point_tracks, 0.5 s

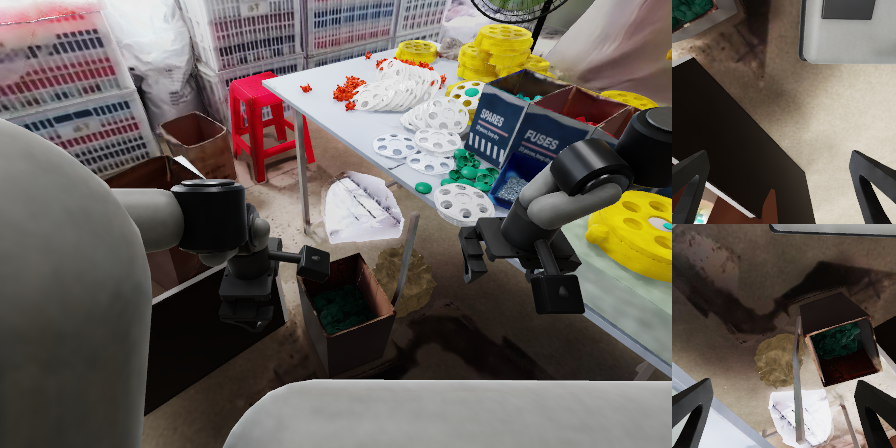R 240 76 487, 1 69 73, -100 2 -1, 89. L -118 120 520, 0 72 69, 0 69 -72, 89. Base. Camera 468, 0 -70 -72
0: (534.6, 218.5, 0.400)
1: (536.5, 275.0, 0.488)
2: (462.4, 276.2, 0.487)
10: (246.7, 249.2, 0.437)
11: (254.6, 332.6, 0.481)
12: (265.7, 272.6, 0.560)
base: (0.000, 0.000, 0.000)

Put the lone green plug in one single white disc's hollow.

0: (534.6, 218.5, 0.400)
1: (536.4, 275.0, 0.488)
2: (462.4, 276.2, 0.487)
10: (246.6, 249.2, 0.437)
11: (254.6, 332.5, 0.481)
12: (265.7, 272.5, 0.560)
base: (0.024, 0.005, 0.012)
